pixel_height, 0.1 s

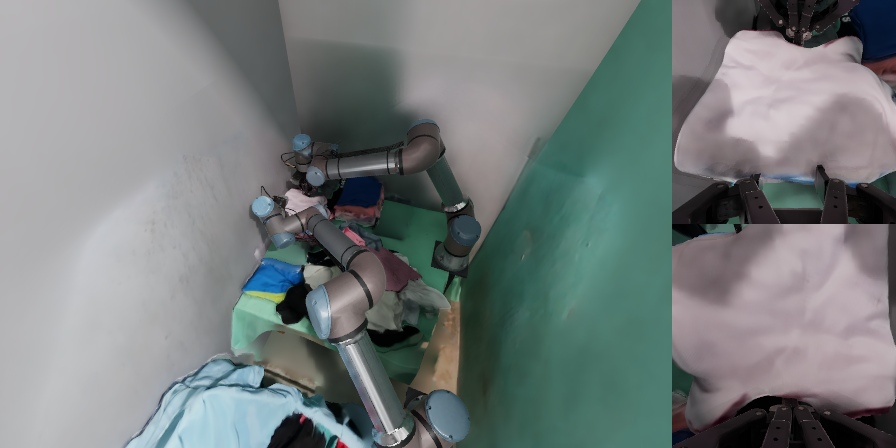R -142 960 1024, 1 100 0, -87 0 50, 0. L -214 973 844, 15 87 47, 96 -1 -30, 55. Camera 1101, 0 75 66, 100 0 0

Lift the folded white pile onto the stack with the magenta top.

R308197131499499500500 L291226118501501500501
